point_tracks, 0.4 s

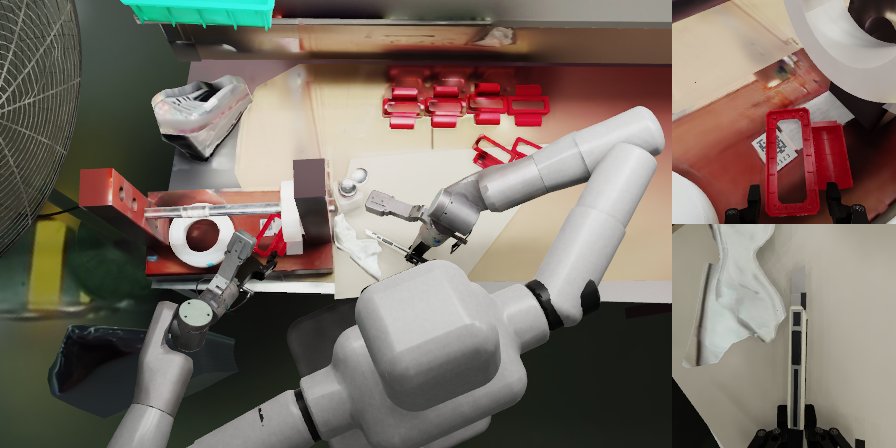R 167 64 1381, -20 33 92, 44 -81 39, 13. L -162 56 1331, 39 -51 77, 87 49 -11, 55. Camera 1379, 0 -22 -98
0: (430.1, 235.8, 1.271)
1: (408.7, 259.1, 1.375)
2: (414.6, 246.7, 1.388)
10: (230.5, 283.2, 1.238)
11: (274.8, 259.1, 1.326)
12: (244.9, 241.8, 1.335)

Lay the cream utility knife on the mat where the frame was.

0: (432.5, 228.8, 1.259)
1: (411.2, 251.6, 1.364)
2: (416.0, 241.5, 1.374)
10: (227.9, 285.1, 1.225)
11: (272.9, 260.7, 1.313)
12: (242.5, 243.1, 1.322)
